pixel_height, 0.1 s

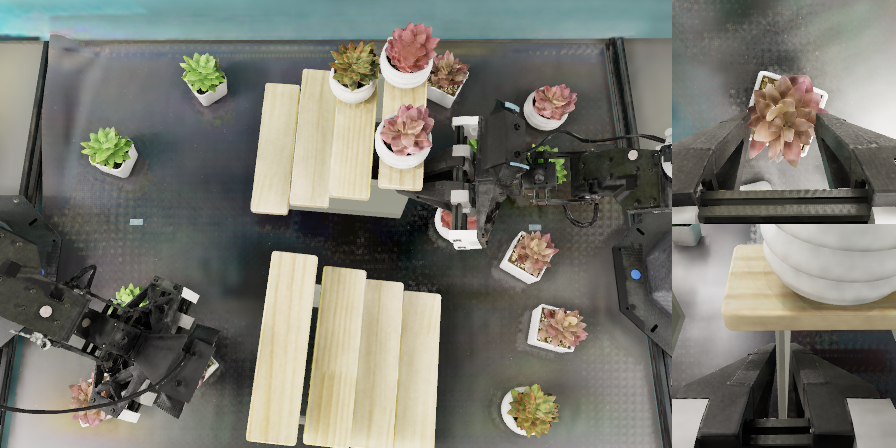R 101 686 262, -92 38 8, 8 -1 100, 7. L -168 748 53, 34 93 -14, -39 0 -92, 41. Camera 811, 2 96 29, 100 -2 0

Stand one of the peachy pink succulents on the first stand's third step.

R405184125500500500493 L179361077500500500459
